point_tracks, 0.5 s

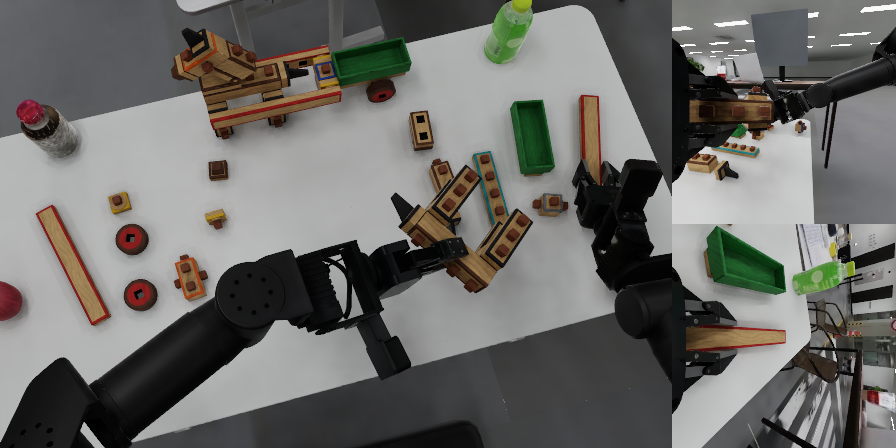R 445 -93 1088, 7 -69 72, 100 8 -2, 31. L 159 41 874, 89 -22 41, -31 39 87, 31. Camera 1045, 0 -28 -96
0: (610.6, 217.6, 1.001)
1: (578.7, 169.3, 1.089)
2: (608.5, 171.7, 1.088)
10: (375.9, 275.3, 0.825)
11: (441.8, 259.7, 0.897)
12: (459.0, 246.9, 0.852)

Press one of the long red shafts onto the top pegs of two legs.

0: (633.1, 213.3, 0.908)
1: (595.1, 161.2, 0.992)
2: (607.2, 160.9, 0.994)
10: (375.9, 275.2, 0.825)
11: (446.9, 255.9, 0.883)
12: (453.6, 250.9, 0.865)
